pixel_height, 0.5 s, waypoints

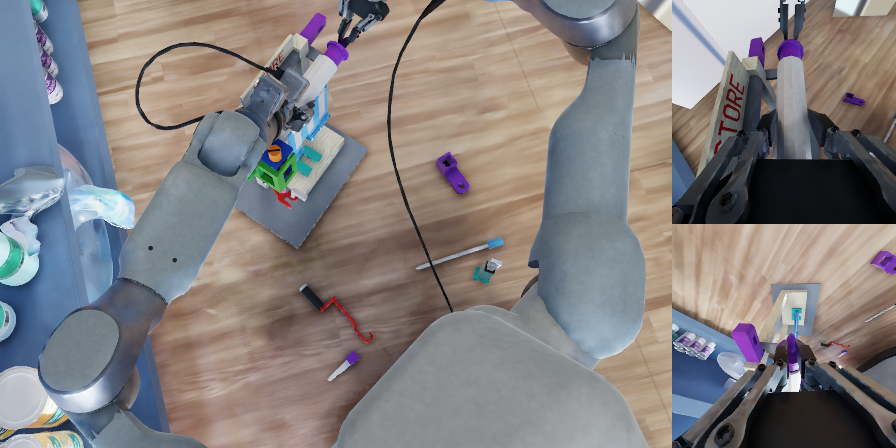R 13 1071 655, -34 91 -25, 82 16 -56, 12. L -62 1068 545, 30 72 63, 82 14 -55, 43. Camera 1433, 0 96 27, 100 0 0

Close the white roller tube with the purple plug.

R340046365500500500488 L302096365500500500457
